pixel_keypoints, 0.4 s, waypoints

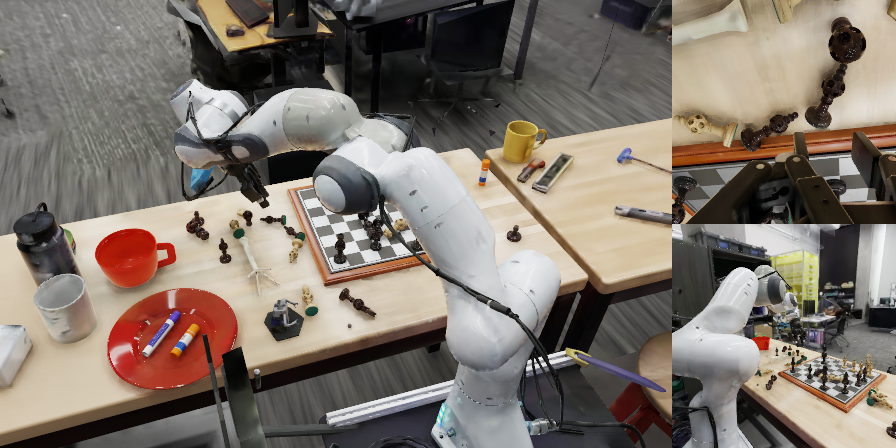R -180 -62 1436, 44 67 60, -13 -62 78, 38. Camera 965, 0 -77 -64

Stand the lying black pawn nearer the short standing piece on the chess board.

R405410514432469516431451511
